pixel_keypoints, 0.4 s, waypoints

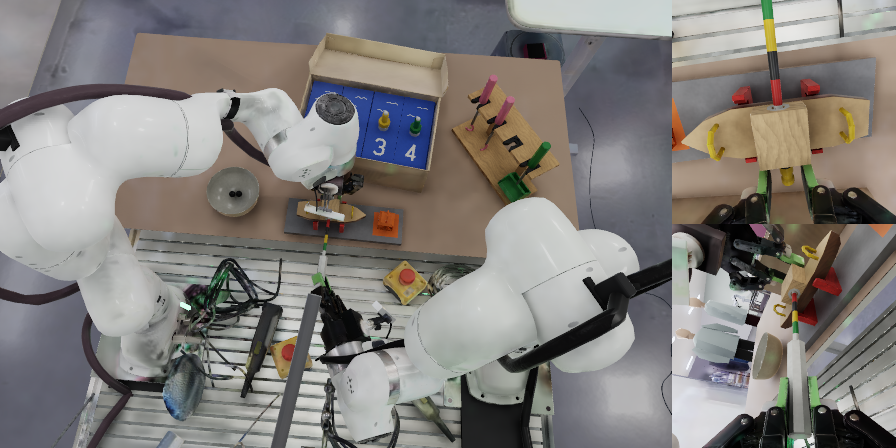R -34 125 1131, -31 -77 56, 48 38 79, 19. L -9 -71 1206, -2 37 93, -99 -12 3, 27. Camera 1162, 1 -37 -93

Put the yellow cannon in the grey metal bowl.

R501658500482583506487587493 L497419500492454500500455500
